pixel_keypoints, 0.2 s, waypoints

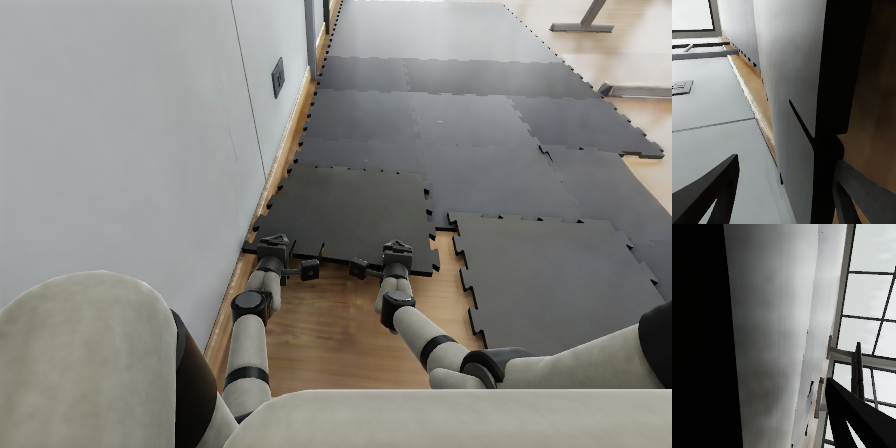R 152 74 857, 14 -45 88, 4 -89 -46, 61. L -137 57 833, 10 -44 89, -5 90 44, 57. Base. Camera 750, 0 -70 -71

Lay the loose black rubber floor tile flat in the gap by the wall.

R559582498559546482559536515 L432571498447550500447507494 B500500500
